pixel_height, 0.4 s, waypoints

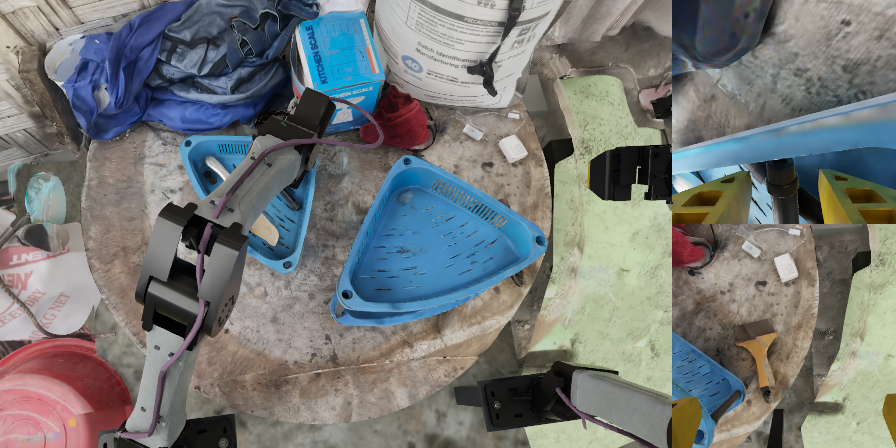R 424 530 265, -3 89 46, 100 0 8, 94. L -75 803 400, -32 87 38, 85 44 -30, 34. Camera 832, 6 94 33, 100 -7 0

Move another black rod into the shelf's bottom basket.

R636172302 L269161029501501500499
